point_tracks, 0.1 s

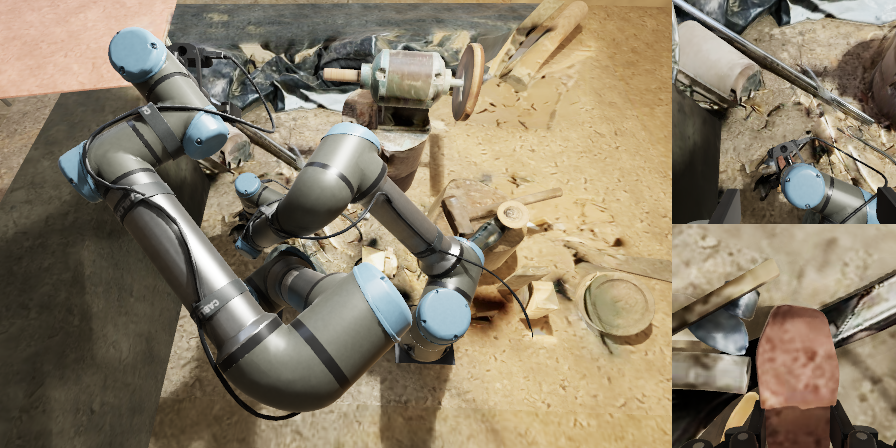R -281 -8 1329, -5 33 94, 96 -26 14, 42. L -277 -234 809, 4 1 100, 100 5 -4, 88. Camera 1206, 1 -47 -88
0: (256.5, 210.0, 1.216)
1: (253.5, 224.0, 1.325)
2: (269.8, 219.7, 1.334)
10: (192.2, 103.8, 0.689)
11: (238.5, 122.9, 0.807)
12: (192.3, 121.0, 0.811)

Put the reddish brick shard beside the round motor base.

0: (255.9, 207.8, 1.202)
1: (258.2, 220.6, 1.313)
2: (264.1, 219.1, 1.317)
